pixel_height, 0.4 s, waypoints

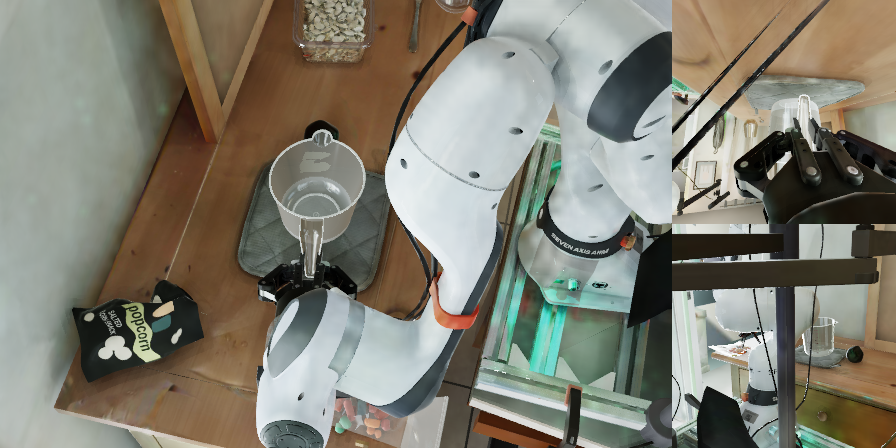R -35 1051 530, 3 49 87, -100 0 4, 18. Camera 1122, 0 87 49, 100 0 0

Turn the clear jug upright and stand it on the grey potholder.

R312258075500500500482
